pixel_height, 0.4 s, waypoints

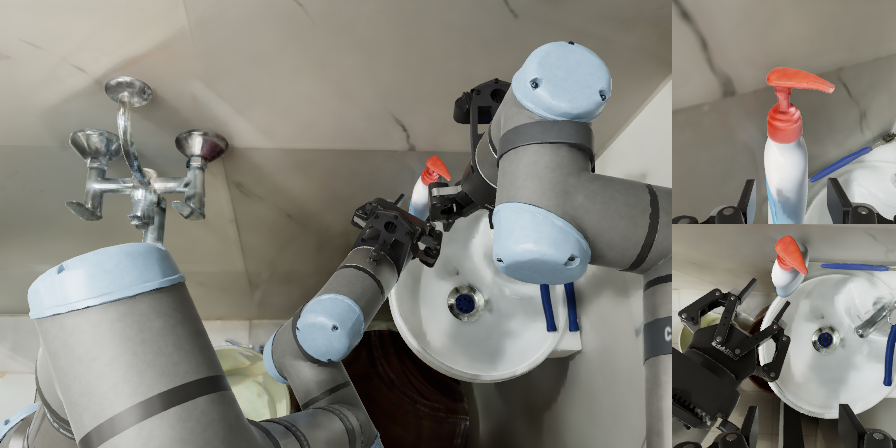R 213 746 311, 0 100 0, 100 0 7, 58. L 175 914 399, 47 48 74, 86 -4 -51, 52. Camera 1051, 5 93 38, 100 -6 0

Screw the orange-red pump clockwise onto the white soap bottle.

R470221305500500500499 L413212150500500500501
